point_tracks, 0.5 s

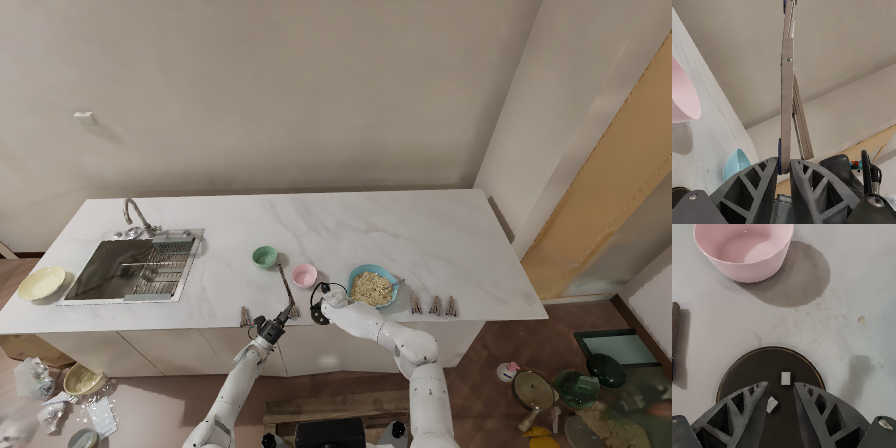R -43 325 1325, -17 20 96, 95 -24 22, 16. L -168 318 1250, 56 -73 38, 17 -35 -92, 7. Camera 1250, -2 -69 -72
0: (330.1, 304.2, 1.209)
1: (321.4, 304.4, 1.321)
2: (329.8, 301.8, 1.329)
10: (273.0, 332.5, 1.205)
11: (292.9, 305.5, 1.237)
12: (292.6, 306.3, 1.263)

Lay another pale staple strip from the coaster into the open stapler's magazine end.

0: (330.4, 308.1, 1.222)
1: (322.5, 308.8, 1.334)
2: (330.6, 306.3, 1.341)
10: (272.8, 332.6, 1.205)
11: (292.6, 305.6, 1.241)
12: (292.4, 306.2, 1.260)
